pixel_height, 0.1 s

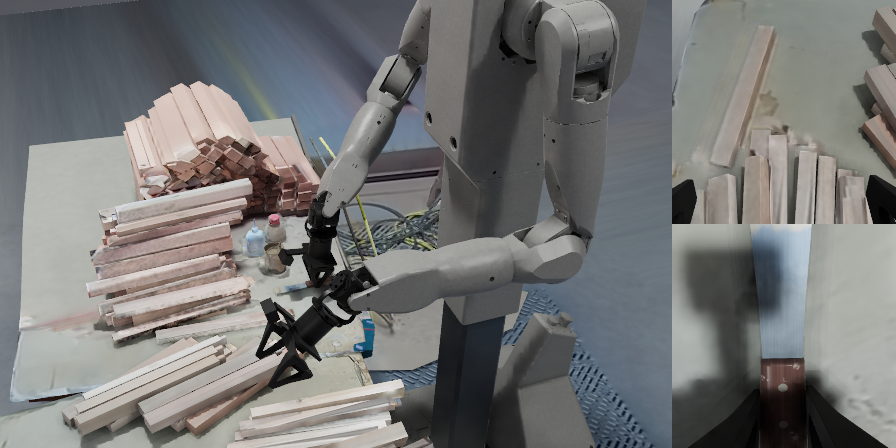R -53 1301 1637, -11 99 -3, -31 -1 95, 25. L -127 1054 1067, -72 61 -31, -31 12 94, 90. Base. Camera 1315, 0 56 83, 100 0 0

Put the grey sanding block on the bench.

R316282014500499500486 L268368261500500500499 B500500500
